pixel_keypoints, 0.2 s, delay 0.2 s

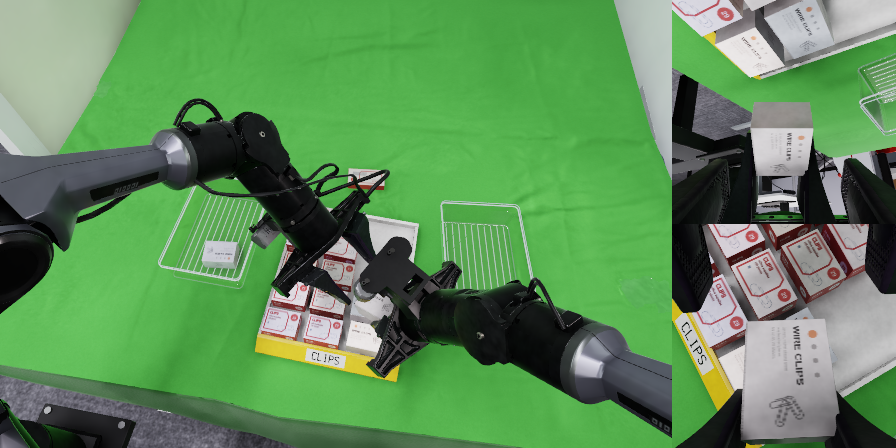R 69 120 604, -36 16 92, 63 -68 36, 37. L 22 71 588, 56 71 43, 62 -70 36, 58. Camera 689, 0 -52 -85

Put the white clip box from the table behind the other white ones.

R602638500541653503562615497 L474501524543567520509628525
